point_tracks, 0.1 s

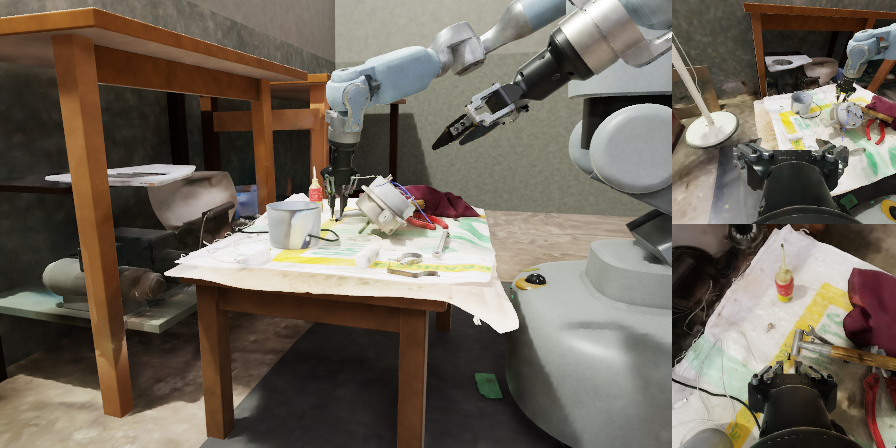R 1 -27 1136, -8 90 43, 94 -7 32, 20. L 153 -107 634, -66 49 57, 55 -20 81, 104. Camera 230, -1 -98 -20
0: (340.8, 167.3, 1.084)
1: (328.9, 213.7, 1.130)
2: (344.2, 212.7, 1.143)
10: (523.3, 89.7, 0.565)
11: (461.0, 143.9, 0.684)
12: (428.9, 149.8, 0.584)

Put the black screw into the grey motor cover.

0: (340.8, 170.7, 1.087)
1: (329.2, 216.8, 1.133)
2: (344.1, 215.7, 1.146)
